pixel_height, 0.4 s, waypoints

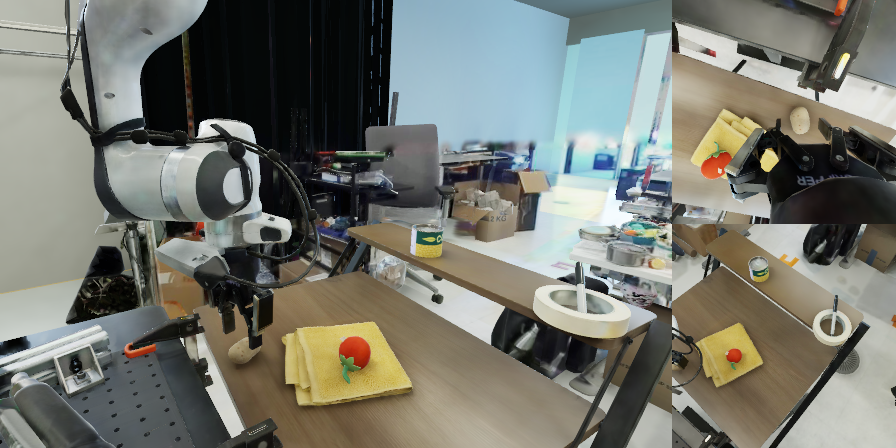R -158 342 566, 0 100 0, -77 0 64, 68. Camera 391, 0 25 97, 100 0 0

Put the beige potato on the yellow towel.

R246348024500500500500
